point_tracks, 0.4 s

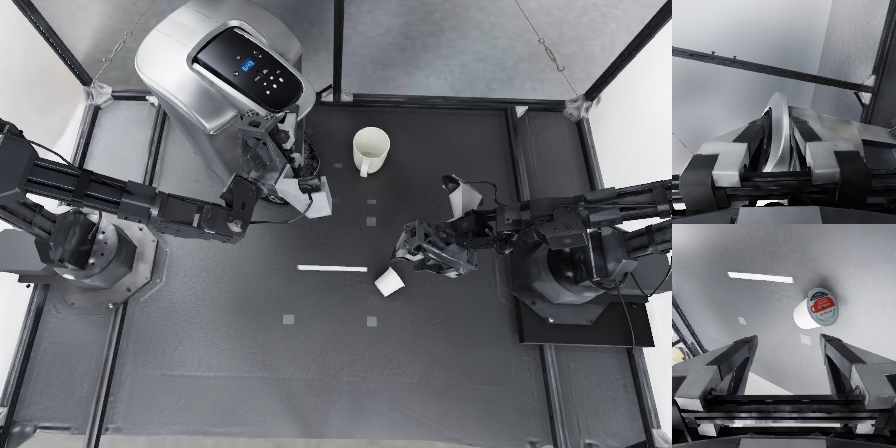R 134 70 783, -59 33 73, 80 35 49, 58. L -63 -171 661, 37 -83 42, 17 51 84, 20. Camera 866, 2 -35 -94
0: (458.9, 241.8, 0.695)
1: (392.1, 254.6, 0.764)
2: (421.6, 267.4, 0.802)
10: (263.2, 175.5, 0.610)
11: (299.5, 125.5, 0.678)
12: (293.2, 107.3, 0.644)

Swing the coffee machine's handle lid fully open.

0: (455.2, 236.2, 0.693)
1: (392.9, 248.4, 0.775)
2: (423.8, 270.9, 0.794)
10: (263.3, 175.6, 0.611)
11: (299.6, 125.5, 0.678)
12: (293.4, 107.6, 0.645)
